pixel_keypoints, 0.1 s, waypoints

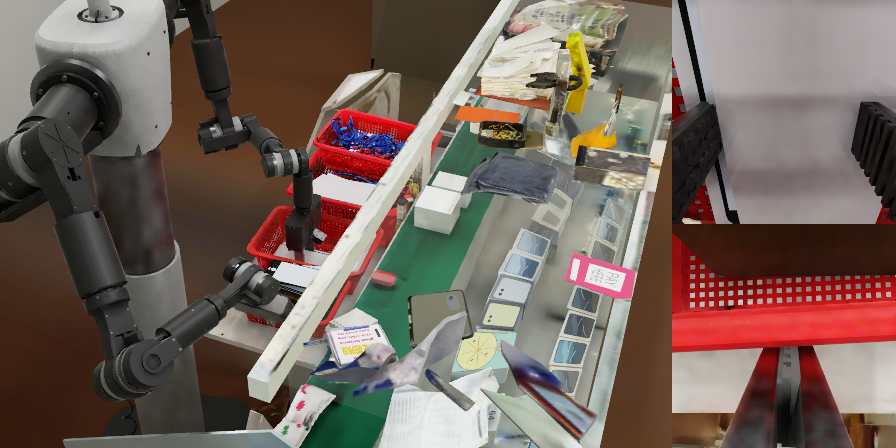R -143 216 1888, 19 44 88, 91 25 -32, 0. L -80 77 2131, 0 81 59, -35 55 -76, 59. Camera 1366, 0 -80 -60

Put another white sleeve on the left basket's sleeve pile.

R423615500433641500441644500 L465497491460566492470543490
